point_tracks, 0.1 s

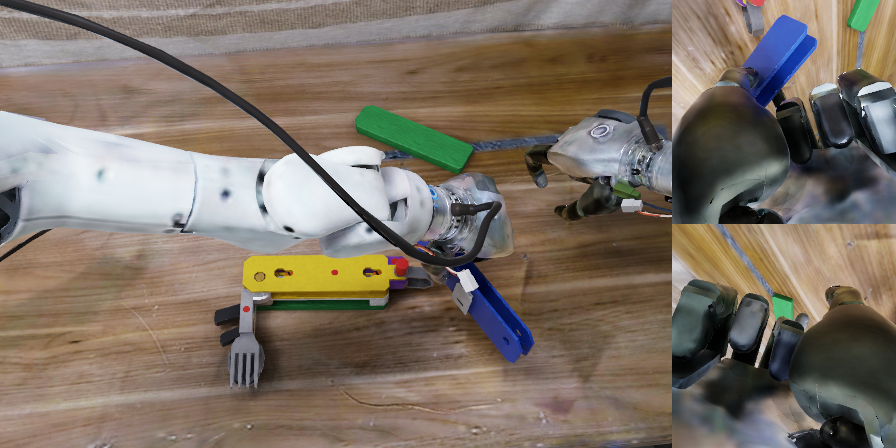R 270 -36 925, -9 40 91, 42 84 -33, 29, tips -11 -139 245, -9 -177 245, 5 -144 145, 30 -140 147, 46 -147 132. L 146 48 879, -15 30 94, 84 -46 29, 19, tips -44 149 232, -43 179 230, -22 150 141, 1 149 140, 15 160 128. Camera 881, 0 -57 -82
0: (592.2, 147.8, 0.815)
1: (542.6, 179.1, 0.933)
2: (563.2, 212.1, 0.917)
3: (-0.011, -0.139, 0.245)
4: (-0.009, -0.177, 0.245)
5: (0.005, -0.144, 0.145)
6: (0.030, -0.140, 0.147)
7: (0.046, -0.147, 0.132)
10: (494.9, 235.0, 0.766)
11: (472.1, 256.6, 0.885)
12: (445.7, 272.3, 0.874)
13: (-0.044, 0.149, 0.232)
14: (-0.043, 0.179, 0.230)
15: (-0.022, 0.150, 0.141)
16: (0.001, 0.149, 0.140)
17: (0.015, 0.160, 0.128)

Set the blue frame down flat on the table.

0: (592.3, 148.9, 0.817)
1: (542.5, 179.7, 0.935)
2: (563.9, 214.1, 0.918)
4: (-0.009, -0.176, 0.245)
10: (517.8, 247.5, 0.780)
11: (490.2, 273.5, 0.895)
12: (476.3, 280.3, 0.890)
